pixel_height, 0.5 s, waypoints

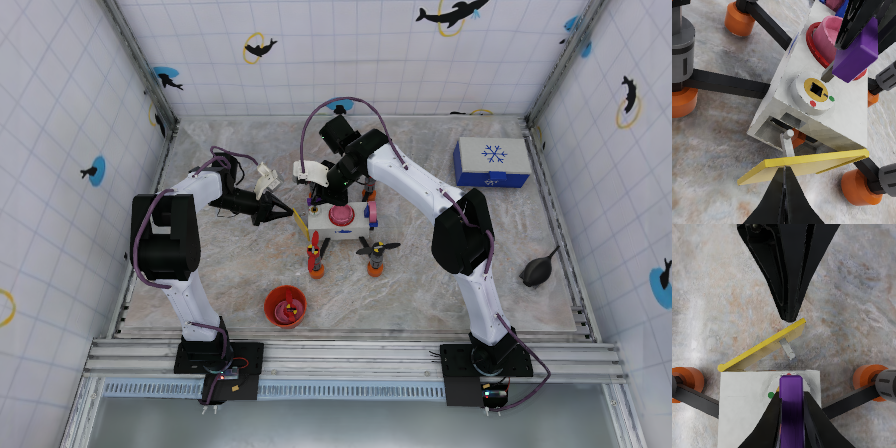R -67 797 517, -58 82 -2, -2 1 100, 10. L -138 846 514, 86 51 4, 30 -44 -85, 0. Camera 950, -2 87 49, 100 2 0

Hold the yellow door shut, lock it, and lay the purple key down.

R314201148500500500490 L288212103500500500501
